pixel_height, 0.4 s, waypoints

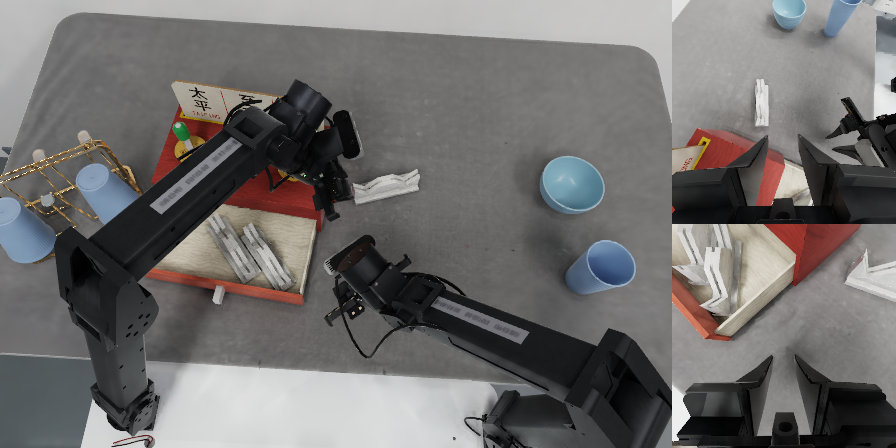R 53 832 227, -27 89 36, 81 1 59, 30. L 30 708 361, 55 83 9, 24 -5 -97, 38. Camera 876, 2 92 38, 100 -2 0

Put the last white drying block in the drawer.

R355285043500500500501 L372173075506497500501
